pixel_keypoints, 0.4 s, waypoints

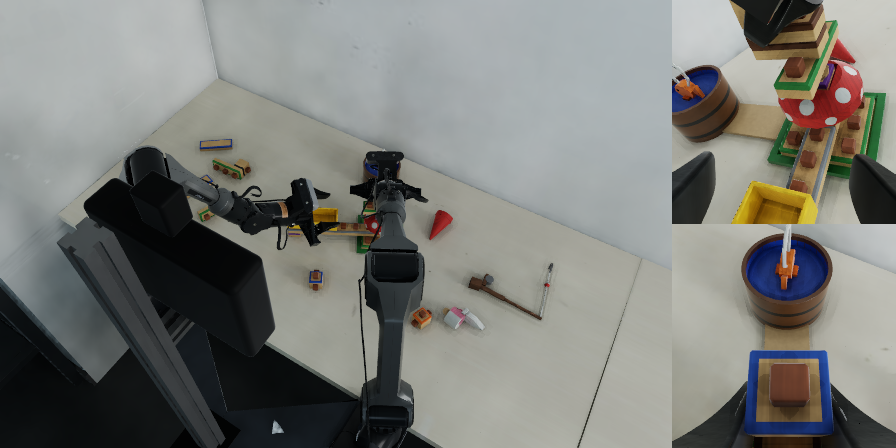R 117 -86 1352, 3 -13 99, 100 5 -3, 31. L -17 -33 1335, 79 -8 61, 30 92 -27, 70. Camera 1176, -1 -61 -79

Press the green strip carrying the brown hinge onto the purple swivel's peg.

R549455502543450501551450502 L451484500498507499488453501
